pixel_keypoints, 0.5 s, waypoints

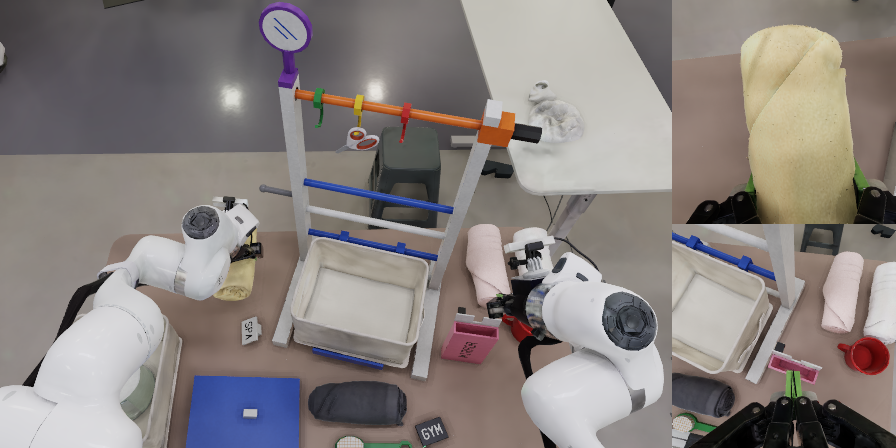R 311 143 961, -13 6 99, 97 -19 14, 0. L -241 83 1291, 3 24 97, 100 -4 -2, 70. Camera 1233, 0 -55 -84

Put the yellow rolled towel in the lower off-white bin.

R698623500660615500670612500 L424512383438520399419538390
